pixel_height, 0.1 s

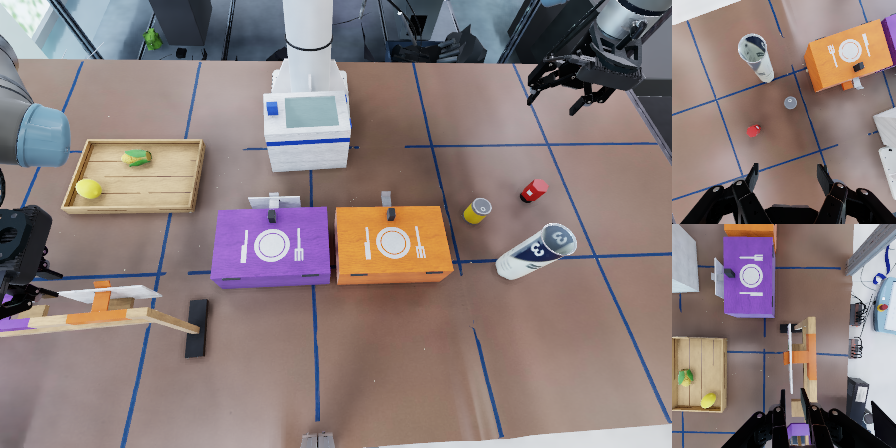R -408 480 118, -1 100 0, 11 0 -99, 26. L 487 477 518, 0 100 0, -96 0 29, 87. Camera 793, 4 90 43, 100 -5 0

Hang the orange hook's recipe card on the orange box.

R059288292 L549108316500500500501
